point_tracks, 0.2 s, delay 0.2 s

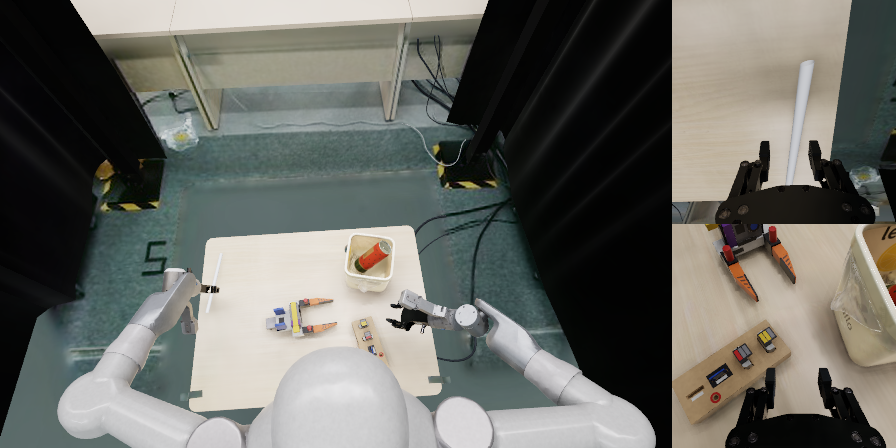R 179 277 1159, -70 8 71, 34 -83 44, 40. L -435 228 1286, 6 23 97, -100 0 6, 36. Camera 1299, -2 -46 -89
0: (427.9, 317.1, 1.074)
1: (391.3, 322.7, 1.146)
2: (396.5, 304.6, 1.172)
10: (194.6, 288.3, 1.169)
11: (201.5, 290.3, 1.288)
12: (217.5, 290.6, 1.284)

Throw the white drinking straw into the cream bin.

0: (427.9, 317.0, 1.074)
1: (391.3, 322.7, 1.145)
2: (396.6, 304.5, 1.172)
10: (195.6, 287.6, 1.181)
11: (201.8, 289.1, 1.300)
12: (217.6, 290.1, 1.297)
